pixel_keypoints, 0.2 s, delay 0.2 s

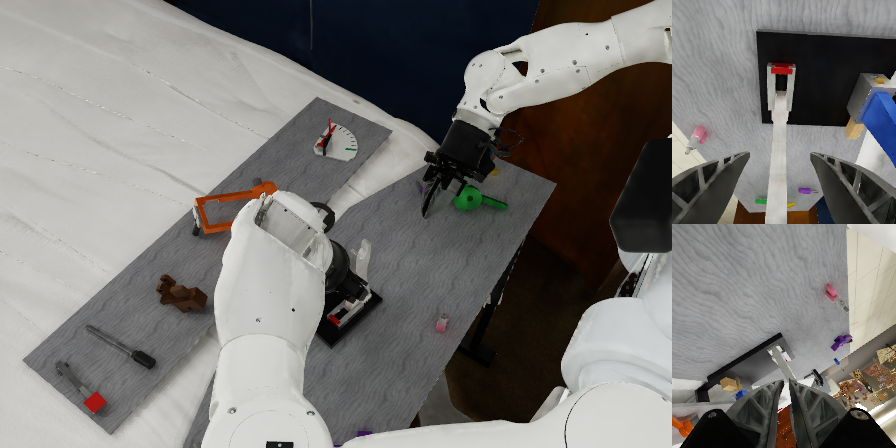R 158 -27 1006, -46 88 10, 44 33 -84, 11. L 15 86 923, 32 27 91, -75 -52 42, 50. Camera 1038, 0 -63 -78

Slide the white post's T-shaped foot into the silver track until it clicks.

R592461506556544513561551523 L442620538450611540493666525
